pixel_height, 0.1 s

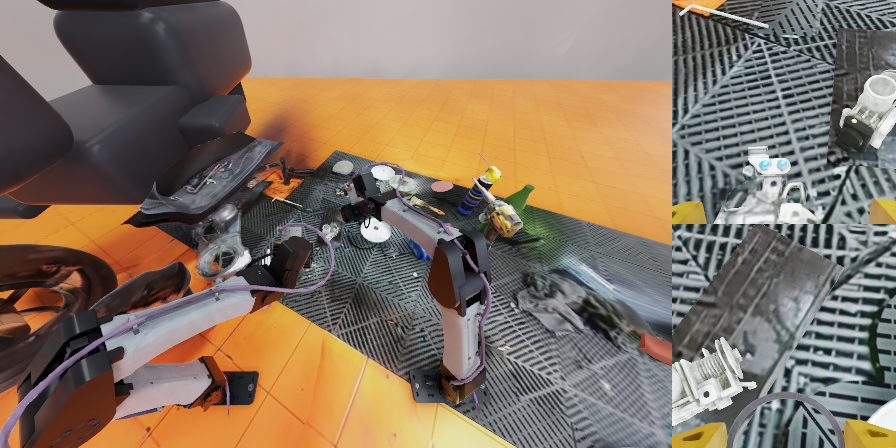R 63 555 520, -28 77 58, 90 1 43, 42. L -123 527 351, -3 48 88, 100 1 3, 59. Camera 700, 1 77 64, 100 -1 0

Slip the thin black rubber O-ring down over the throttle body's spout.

R341218121495493497495 L297245173500500500501
